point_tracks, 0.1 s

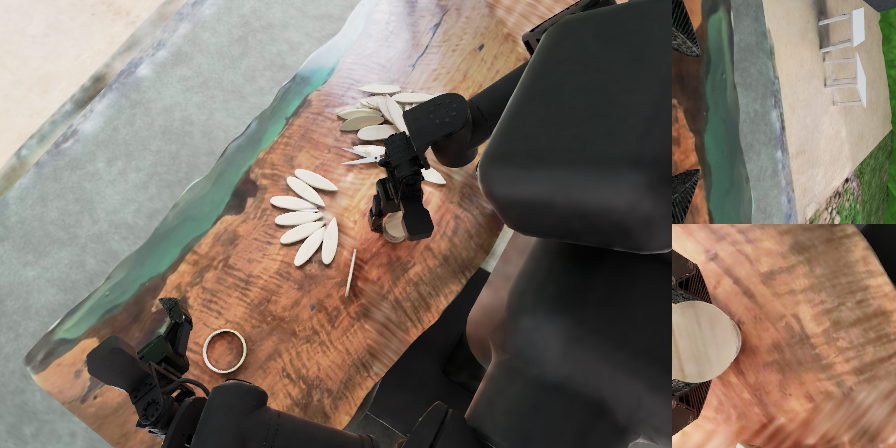R 130 8 1012, 5 49 87, -98 21 -6, 53. L -349 156 792, -53 -45 72, 75 -64 16, 95. Camera 985, 0 -27 -96
0: (398.0, 198.7, 0.907)
1: (410.1, 224.1, 1.014)
2: (378.4, 231.1, 1.009)
10: (152.6, 359.0, 0.706)
11: (162.6, 291.9, 0.802)
12: (108.5, 335.9, 0.783)

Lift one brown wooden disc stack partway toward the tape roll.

0: (398.1, 198.2, 0.905)
1: (418.6, 221.8, 1.013)
2: (370.0, 232.6, 1.006)
10: (158.6, 357.0, 0.707)
11: (172.2, 290.7, 0.805)
12: (116.4, 331.7, 0.787)
